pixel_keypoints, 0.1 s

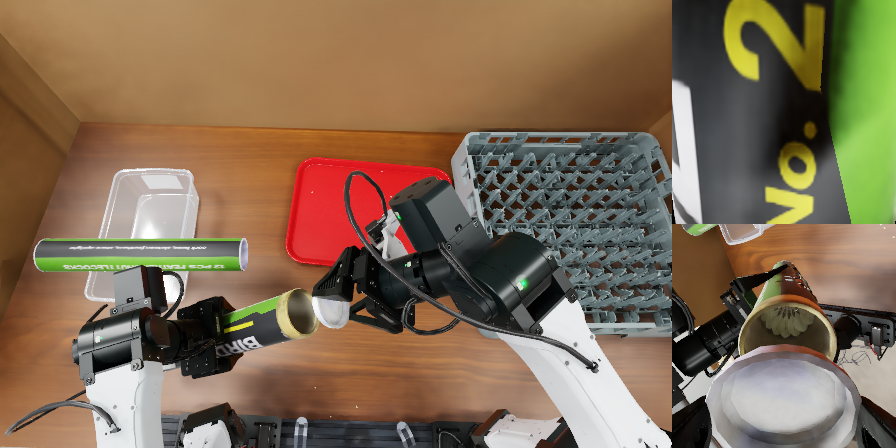R 1 104 515, -75 34 57, 65 55 52, 67. L -176 189 659, 42 18 89, -21 -93 29, 68. Camera 891, 1 -41 -91

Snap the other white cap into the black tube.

R569584517475599521512635509 L344673500396643491400684509
